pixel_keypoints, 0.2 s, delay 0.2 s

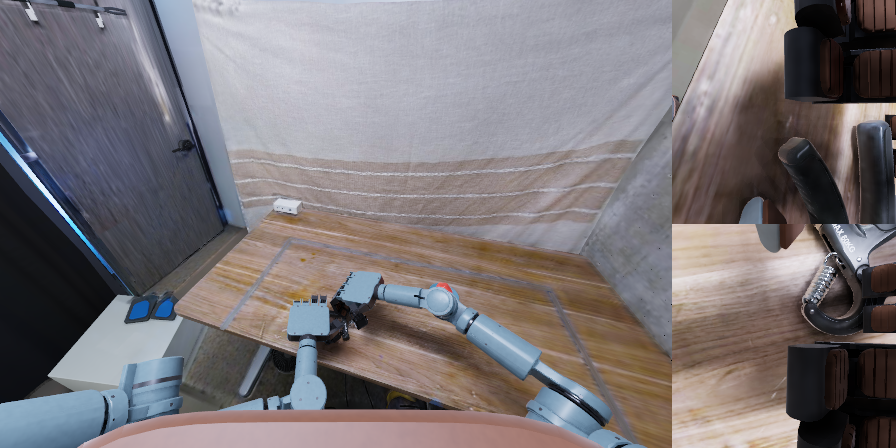R 57 287 702, 28 87 40, 50 22 -84, 59, tips -74 -67 113, -86 -136 118, -64 -150 116, -14 -82 61, 5 -92 53. L -45 319 708, 1 82 57, -40 -52 75, 89, tips -76 64 114, -94 165 114, -70 178 111, -12 83 62, 8 92 54. Base. Camera 686, 0 -81 -58

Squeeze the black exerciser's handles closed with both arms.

R508596502511627507528652496t500500500i500501500m500499500r500500500l500500500 L483612513482636489489662536t506506495i506487502m508481503l500500500 B500500500
